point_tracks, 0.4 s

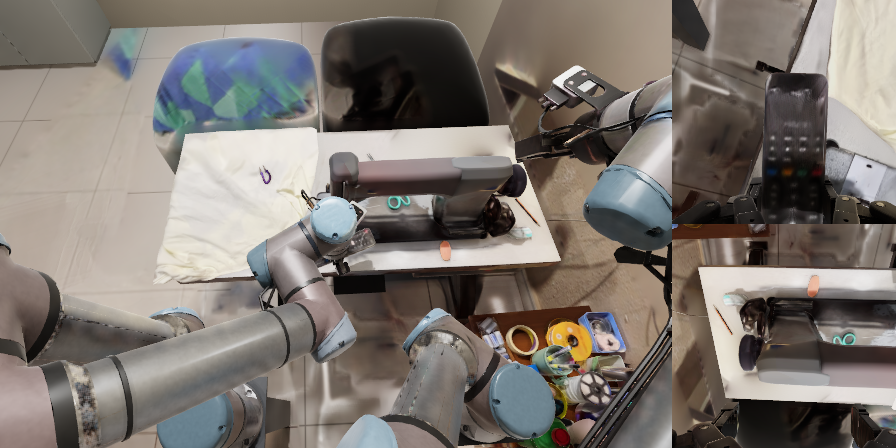R 357 -121 592, -1 -2 100, -100 6 -1, 88. L -8 69 856, -1 25 97, -39 -89 22, 49. Camera 889, 0 -48 -88
0: (597.4, 137.2, 0.472)
1: (574.8, 151.8, 0.593)
2: (512.7, 155.3, 0.592)
10: (332.9, 242.1, 0.740)
11: (327.3, 239.1, 0.864)
12: (338.2, 264.4, 0.849)

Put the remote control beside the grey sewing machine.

10: (345.5, 242.2, 0.754)
11: (342.1, 246.2, 0.873)
12: (345.8, 256.8, 0.867)
